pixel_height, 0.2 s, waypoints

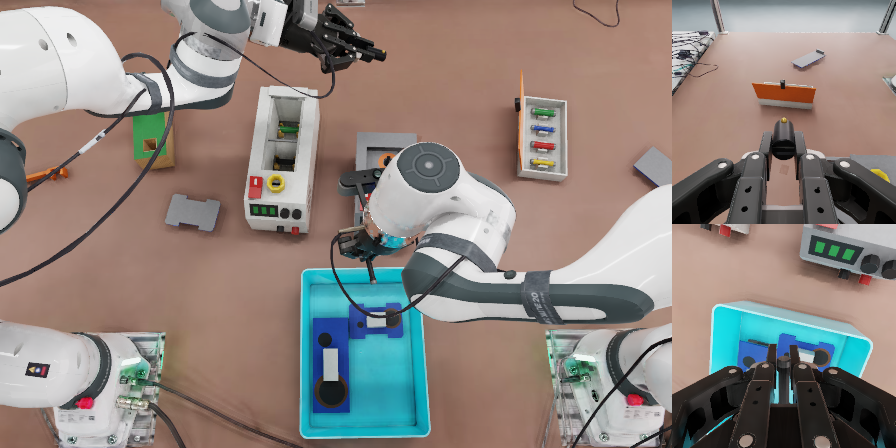R 45 838 224, -16 99 -4, 97 16 20, 12. L 45 729 583, 89 45 -1, -1 0 -100, 20. Camera 1054, -1 95 32, 100 1 0

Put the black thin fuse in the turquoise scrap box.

R370271214505480499488 L366052325500500500481
